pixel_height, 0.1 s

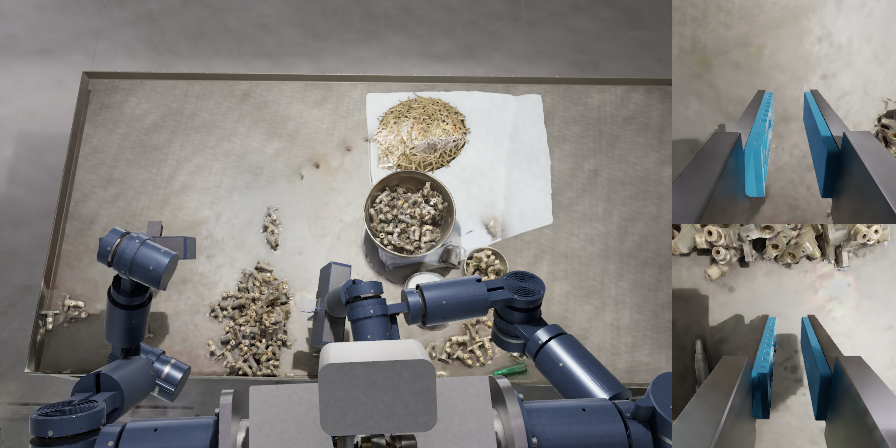R -65 1258 241, -33 94 5, 12 -1 99, 14. L -368 1176 362, -2 96 28, 100 2 1, 16. Camera 1329, -1 94 33, 100 1 0

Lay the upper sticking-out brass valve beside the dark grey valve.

R304326045499491498498 L157249158502496496499
